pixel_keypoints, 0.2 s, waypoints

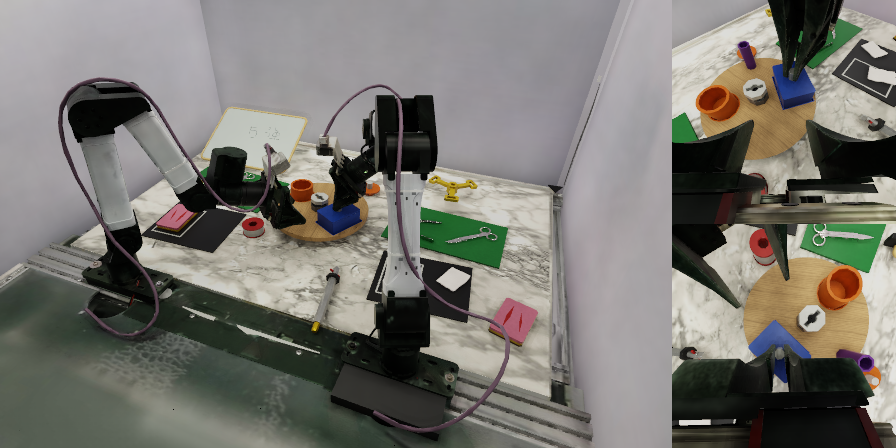R 0 -53 1063, -75 47 46, 11 -59 80, 16. L -100 -39 1050, 88 0 47, 39 57 -72, 87. Camera 673, 0 -80 -59

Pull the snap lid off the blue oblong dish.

R538430500499471506501465494 L427486484484485493459454492
